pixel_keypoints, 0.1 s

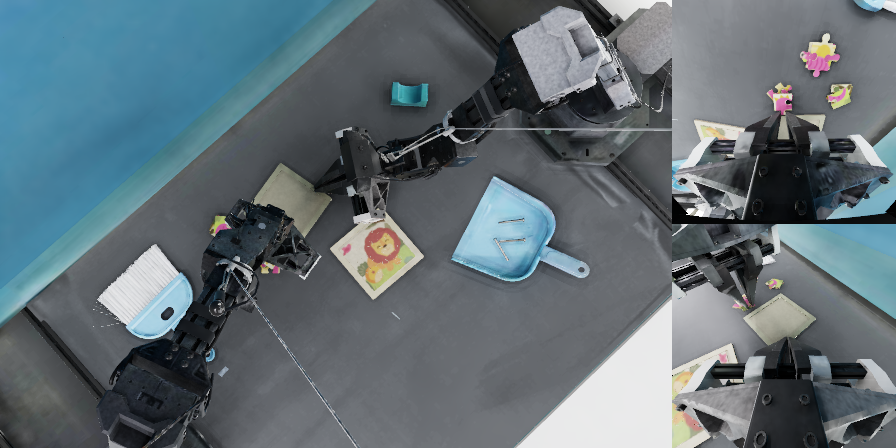R -26 -60 1407, -83 25 49, -20 -97 15, 0. L -94 33 1385, 2 15 99, -81 -57 10, 6. Camera 1396, 0 -16 -99

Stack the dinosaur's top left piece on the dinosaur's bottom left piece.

L436518503438527502447538503
